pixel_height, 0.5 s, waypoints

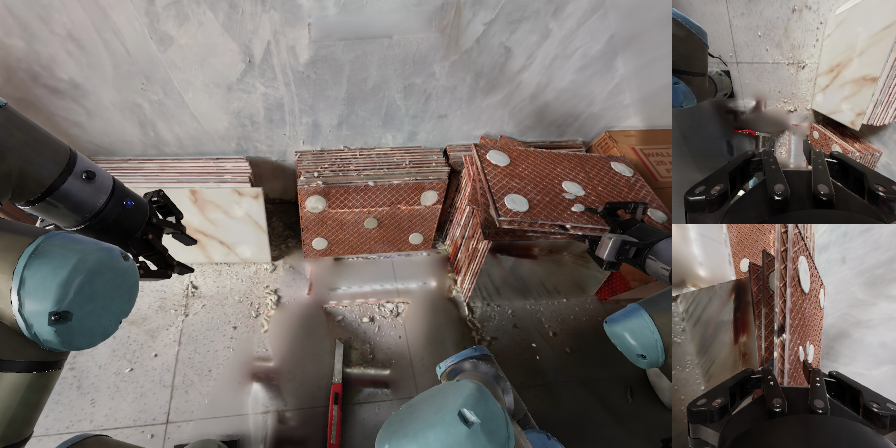R 559 542 329, 6 64 76, 6 -76 64, 48. L -223 468 206, 31 95 3, -8 0 100, 46. Camera 869, 4 87 50, 100 -4 0

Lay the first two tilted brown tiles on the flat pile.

R584237301501500499501 L186255401500500500501
